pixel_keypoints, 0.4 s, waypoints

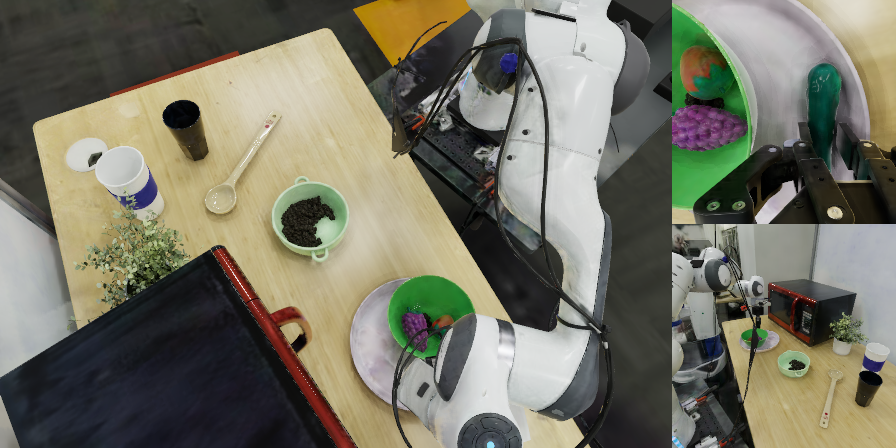R 168 291 879, 1 15 99, 15 98 -15, 28. Camera 940, -1 -45 -89

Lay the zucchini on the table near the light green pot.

R609767502593724502599770501
